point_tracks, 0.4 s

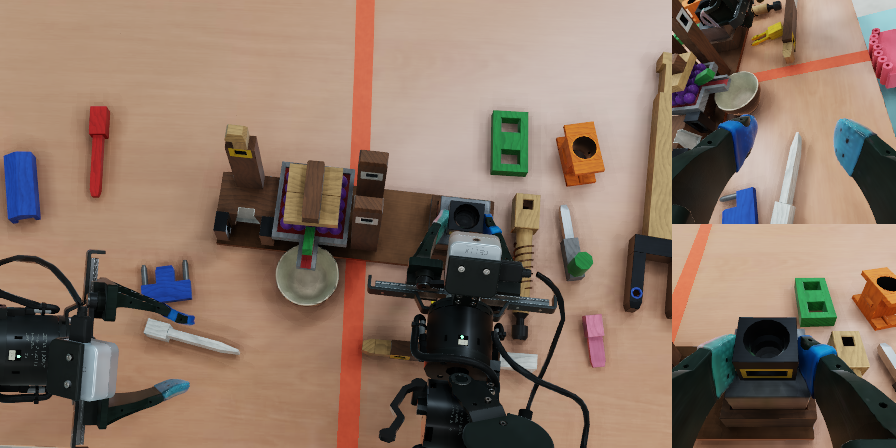R 121 0 889, 12 -83 55, 99 11 -5, 32. L -135 111 817, 92 7 39, -9 100 2, 48. Camera 914, 0 -29 -96
0: (459.2, 338.6, 0.823)
1: (437.2, 220.8, 0.890)
2: (492.8, 226.7, 0.888)
10: (33.1, 350.3, 0.770)
11: (175.3, 392.2, 0.817)
12: (181.9, 314.2, 0.816)

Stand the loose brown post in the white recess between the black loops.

0: (457.5, 338.0, 0.824)
1: (429.8, 219.6, 0.891)
2: (497.8, 227.1, 0.888)
10: (32.9, 350.0, 0.770)
11: (175.1, 391.5, 0.817)
12: (181.7, 314.8, 0.816)
